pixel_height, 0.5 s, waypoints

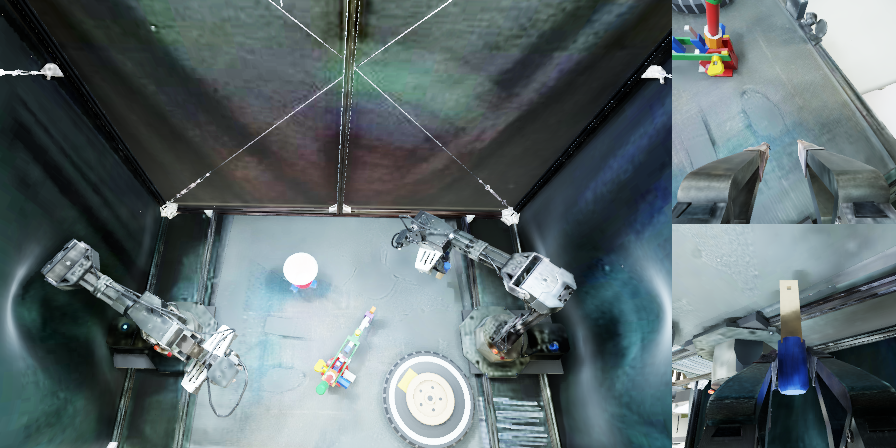R 341 1096 396, 45 86 -25, 50 -2 86, 22. L -223 1016 96, 46 84 -27, -53 1 -85, 22. Camera 1238, 2 90 44, 100 -2 0

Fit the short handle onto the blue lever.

R410292192499569504478 L235373222500500500501
